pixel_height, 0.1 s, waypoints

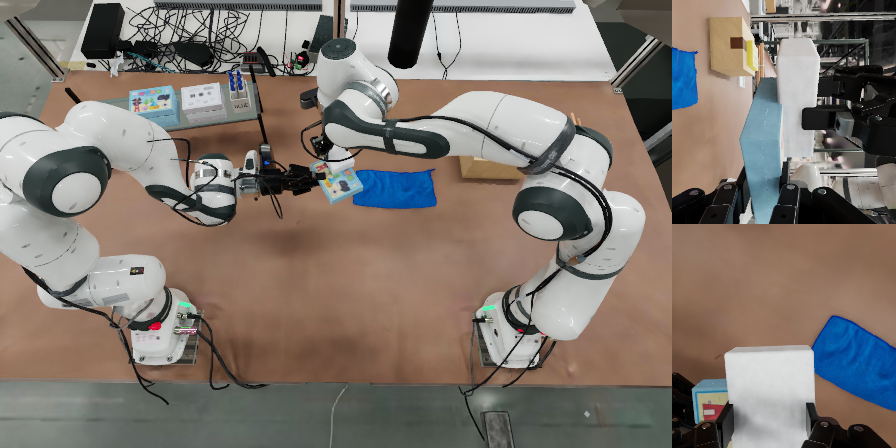R 17 859 598, 1 100 0, 90 -1 44, 59. L -23 896 536, 100 0 7, 0 -100 0, 27. Camera 1159, 2 91 40, 100 -2 0

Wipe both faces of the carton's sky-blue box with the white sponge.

R349171302500498500461 L321179265500499500474
